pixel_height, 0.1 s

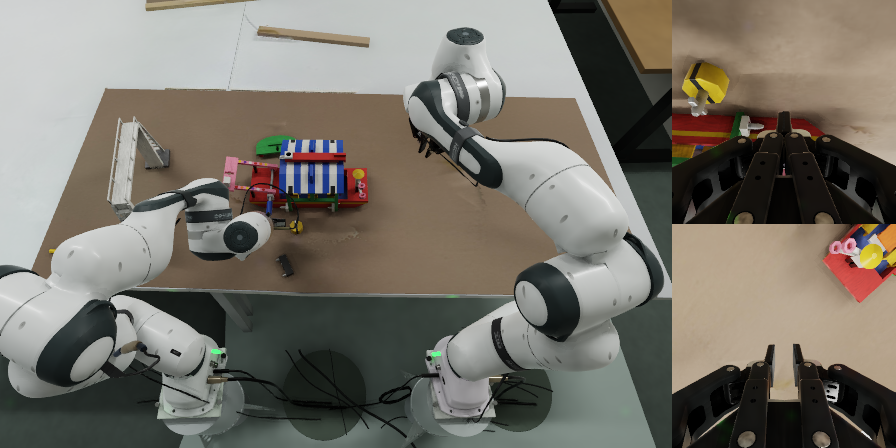R 250 847 656, 0 100 0, -70 0 71, 20. L -184 1063 554, 2 84 54, -100 4 -2, 0. Camera 1126, 2 89 46, 100 -2 0

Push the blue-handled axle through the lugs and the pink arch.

R426151279500500500499 L268218064500500500499
